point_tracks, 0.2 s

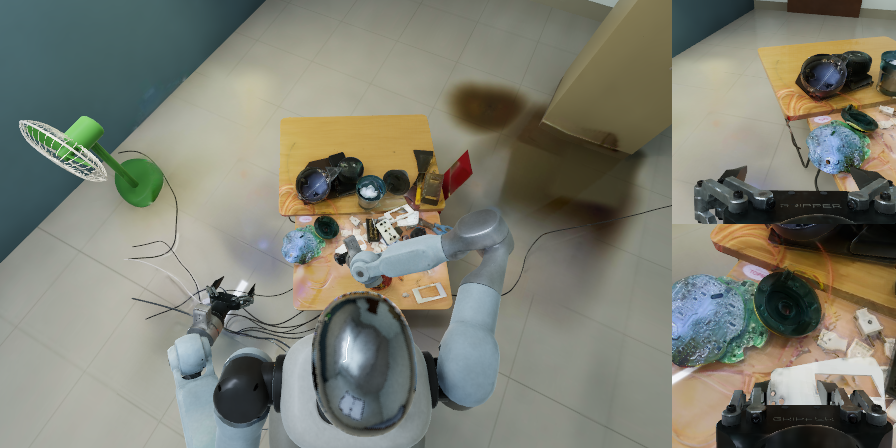R 24 103 1355, -22 -8 97, 89 -43 17, 49. L -306 177 1138, 19 -49 85, 97 21 -10, 104. Camera 1358, 0 -40 -92
0: (350.9, 256.5, 1.239)
1: (334.4, 255.1, 1.350)
2: (350.4, 247.1, 1.361)
10: (222.4, 305.8, 1.036)
11: (258.3, 284.2, 1.132)
12: (221.4, 275.5, 1.144)

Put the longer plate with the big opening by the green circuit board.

0: (349.3, 258.2, 1.238)
1: (334.6, 255.7, 1.350)
2: (347.4, 249.2, 1.359)
